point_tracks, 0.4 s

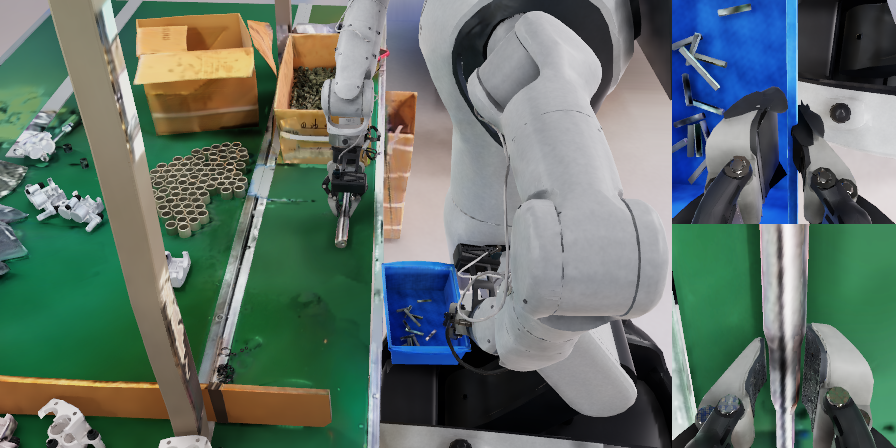R 17 -22 1390, -3 96 27, -100 -5 7, 21. L 210 165 1095, -13 11 99, 98 13 12, 2. Camera 911, 0 -76 -65
0: (345.9, 158.2, 1.357)
1: (353.4, 214.0, 1.389)
2: (334.4, 213.1, 1.391)
10: (485.9, 325.3, 0.977)
11: (466.7, 322.6, 1.096)
12: (454.0, 321.1, 1.094)

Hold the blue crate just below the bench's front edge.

0: (345.9, 158.1, 1.357)
1: (348.6, 213.7, 1.389)
2: (339.3, 213.3, 1.391)
10: (440.8, 320.7, 0.978)
11: (427.6, 319.5, 1.097)
12: (416.1, 317.9, 1.095)
